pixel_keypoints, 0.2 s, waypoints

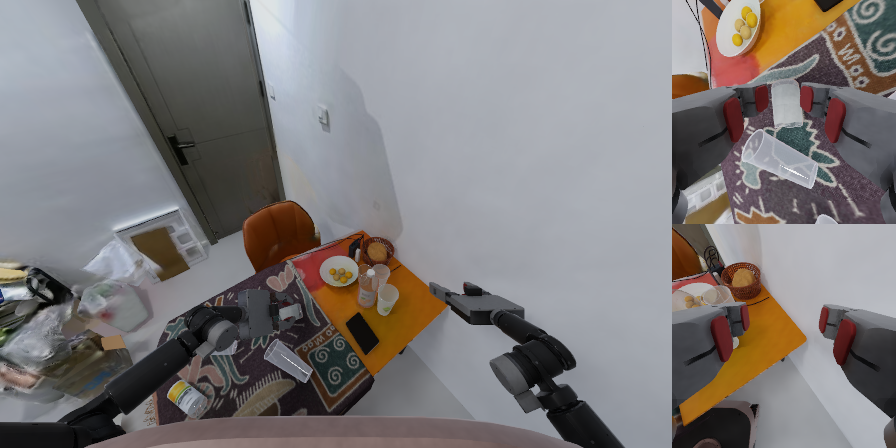R 418 233 845, 2 -2 100, 100 1 -2, 106. L -186 353 930, 37 29 88, 18 91 -38, 43. Base. Camera 990, 0 -73 -68

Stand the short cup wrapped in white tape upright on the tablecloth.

R630610500595593500629594500 L435630502455649489453611509 B500500500
